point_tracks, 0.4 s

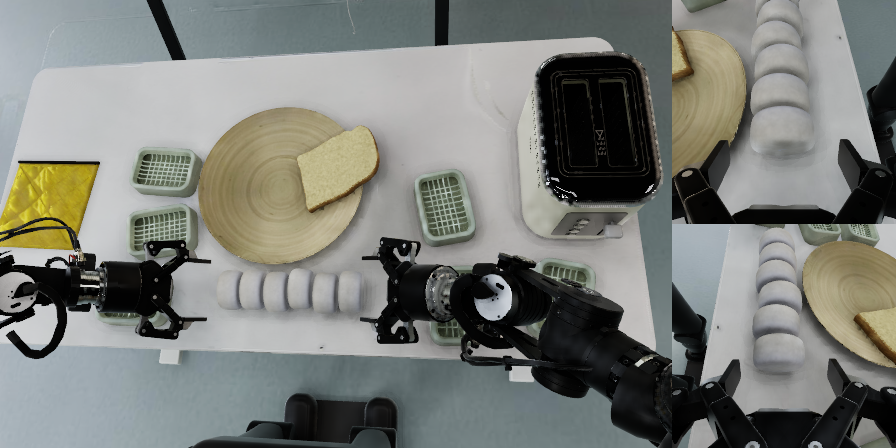R 45 99 801, -58 6 81, 4 -99 11, 87. L -206 107 842, 81 11 58, -5 99 -11, 87. Camera 863, -15 -32 -94
0: (421.1, 292.2, 0.704)
1: (363.8, 324.2, 0.795)
2: (366.5, 253.6, 0.807)
10: (130.7, 287.5, 0.773)
11: (205.2, 324.0, 0.836)
12: (210.6, 256.9, 0.848)

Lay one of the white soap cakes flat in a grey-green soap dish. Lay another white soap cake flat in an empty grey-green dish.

0: (418.6, 292.7, 0.712)
1: (362.1, 324.3, 0.804)
2: (364.7, 254.5, 0.815)
10: (134.9, 285.6, 0.778)
11: (208.9, 321.4, 0.842)
12: (213.8, 254.8, 0.853)
